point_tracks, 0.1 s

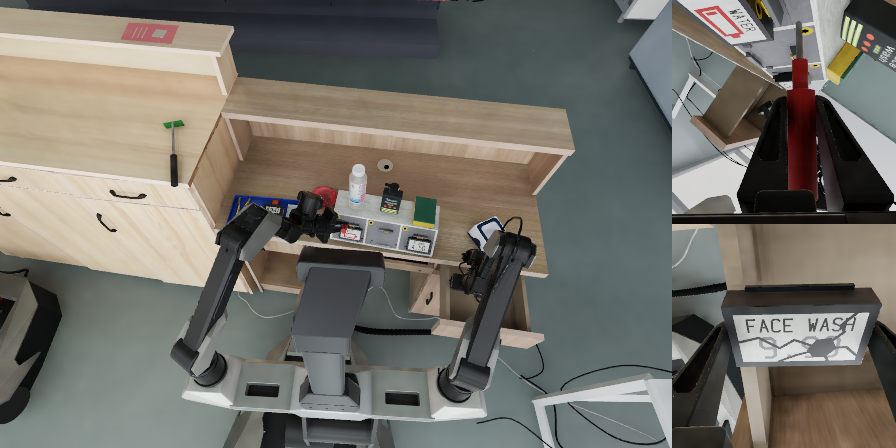R 421 198 1177, 10 14 98, 98 18 -13, 76. L 26 5 1134, 76 2 65, 34 -86 -37, 16. Camera 1104, -1 -51 -86
0: (473.4, 284.8, 1.059)
1: (448.6, 280.9, 1.183)
2: (478.1, 286.8, 1.171)
10: (313.9, 224.9, 1.057)
11: (346.1, 220.8, 1.128)
12: (342.2, 230.4, 1.141)

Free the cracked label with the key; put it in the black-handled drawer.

0: (483.3, 289.1, 1.068)
1: (464.0, 288.4, 1.189)
2: (480.8, 292.1, 1.181)
10: (307.8, 225.0, 1.057)
11: (339.7, 223.0, 1.130)
12: (337.6, 228.5, 1.137)
